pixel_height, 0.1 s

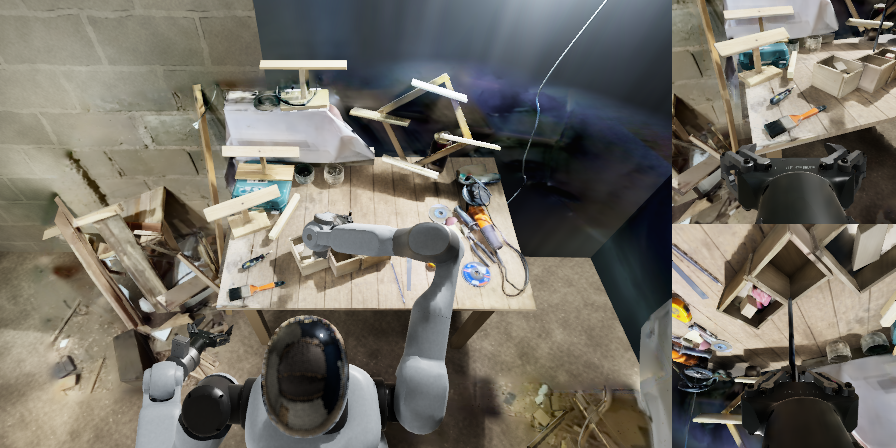R 44 1119 793, 31 66 69, -91 0 41, 8. L -395 1239 456, 21 58 79, 96 2 -27, 102. Camera 1369, 0 83 56, 100 0 0

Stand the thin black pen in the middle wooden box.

R348217250500499499492
